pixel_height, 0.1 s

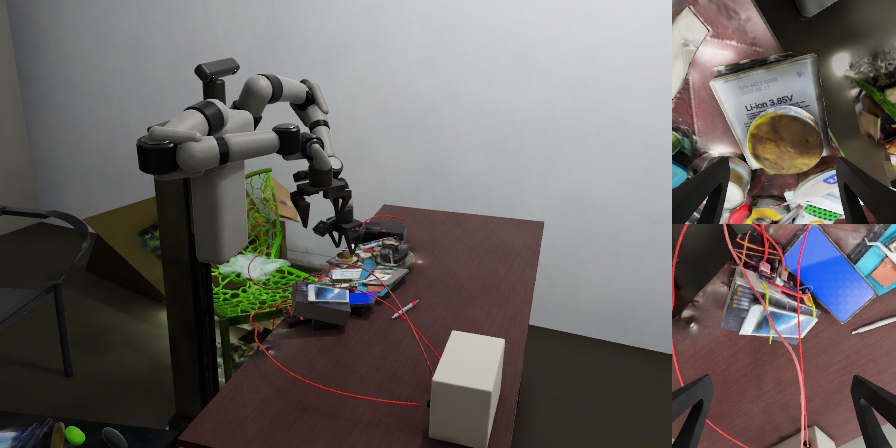R -35 550 1539, 2 100 1, 86 -2 50, 89. L 28 781 1929, 3 100 4, -64 -1 76, 67. Camera 823, 0 34 94, 100 0 0

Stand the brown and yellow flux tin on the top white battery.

L346252027500500499501
